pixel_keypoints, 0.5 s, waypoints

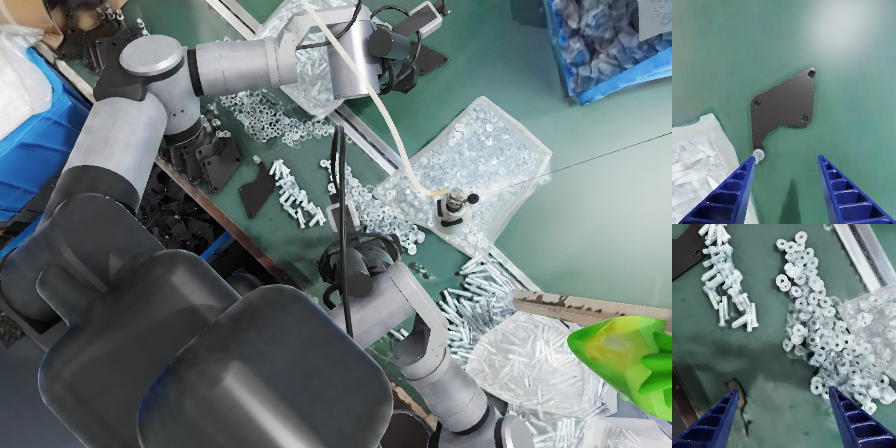R 29 31 1067, -13 -32 94, 94 -34 1, 70. L 119 -289 1123, 39 -21 90, 58 81 -7, 51. Camera 1171, -1 -7 -100

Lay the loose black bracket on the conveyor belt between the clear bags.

R529567500491541500543513500 L540263499575290499550240499
